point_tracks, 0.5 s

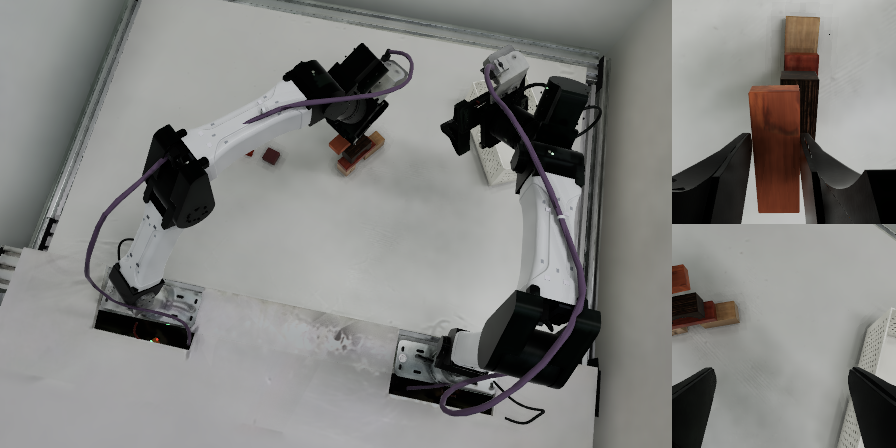R 233 -195 847, -47 -58 66, 85 -51 16, 86. L 35 -192 959, 33 -8 94, 70 69 -19, 29. Camera 998, 0 -27 -96
0: (515.6, 146.3, 0.768)
1: (442.7, 128.4, 0.839)
2: (490.7, 100.4, 0.856)
10: (333.3, 121.5, 0.846)
11: (362.2, 136.5, 0.954)
12: (345.2, 120.7, 0.964)

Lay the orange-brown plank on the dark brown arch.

0: (515.5, 146.2, 0.768)
1: (442.7, 128.4, 0.839)
2: (490.7, 100.3, 0.856)
10: (340.4, 125.8, 0.852)
11: (366.3, 137.8, 0.961)
12: (355.1, 126.9, 0.967)
